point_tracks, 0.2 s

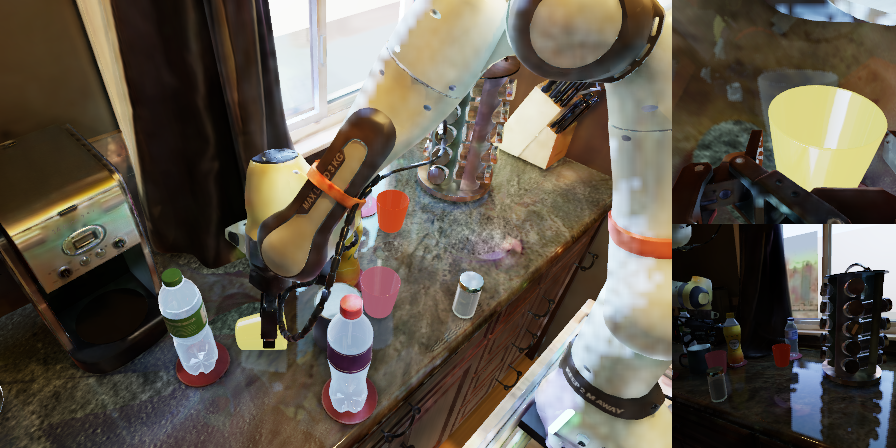R -122 194 854, -10 86 51, 8 52 -85, 88. Camera 749, 0 -75 -66
0: (271.5, 277.2, 0.793)
1: (271.1, 309.5, 0.900)
2: (268.6, 351.1, 0.808)

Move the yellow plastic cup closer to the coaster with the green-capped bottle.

0: (269.1, 279.8, 0.795)
1: (268.6, 311.2, 0.903)
2: (264.5, 353.2, 0.811)
